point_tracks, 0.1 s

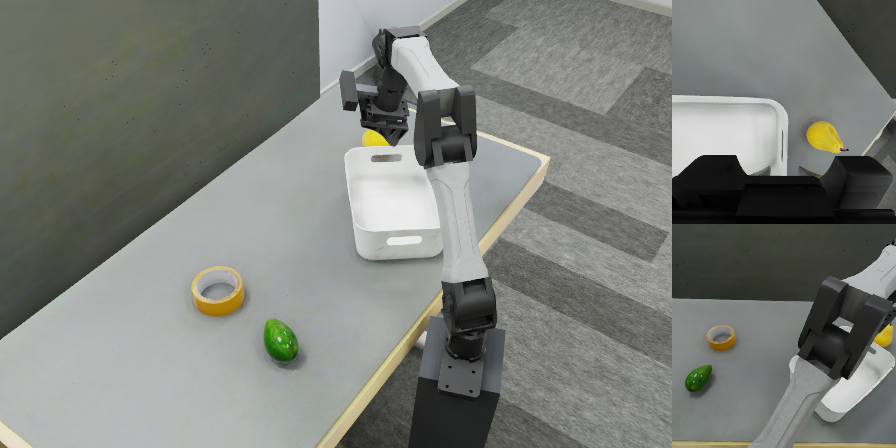R 125 -195 1460, -23 59 77, -9 -80 59, 42. Camera 979, 0 -74 -68
0: (410.8, 94.0, 1.368)
1: (395.2, 145.2, 1.442)
2: (391.2, 124.5, 1.479)

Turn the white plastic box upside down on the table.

0: (410.1, 93.2, 1.366)
1: (395.2, 144.3, 1.441)
2: (391.8, 123.5, 1.478)
